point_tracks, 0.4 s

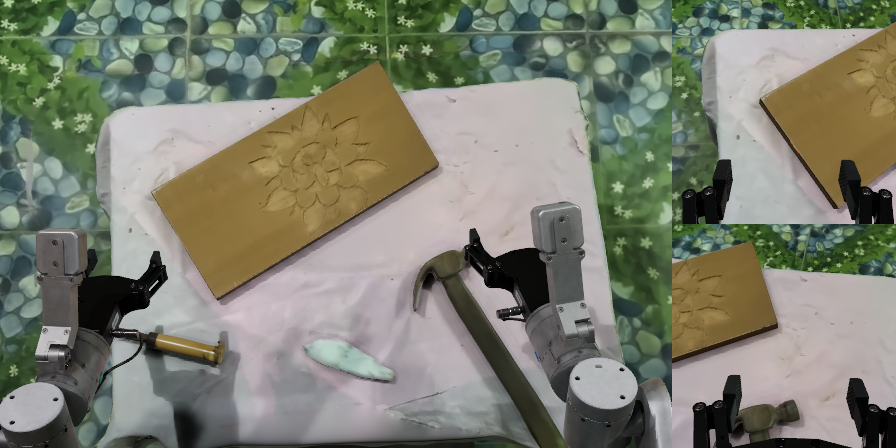R 196 14 1001, -17 -62 76, 98 -17 8, 69. L -245 45 1015, 9 -59 80, 99 2 -10, 69. Camera 1180, 0 -24 -97
0: (546.4, 310.2, 0.909)
1: (470.8, 243.1, 0.998)
2: (547.2, 229.4, 1.004)
10: (88.9, 335.5, 0.918)
11: (160.2, 264.1, 1.010)
12: (84.5, 262.2, 1.019)

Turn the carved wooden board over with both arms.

0: (540.3, 290.8, 0.923)
1: (462.8, 230.8, 1.012)
2: (537.0, 217.0, 1.023)
10: (100.7, 327.0, 0.926)
11: (169.5, 257.9, 1.020)
12: (95.6, 261.7, 1.032)
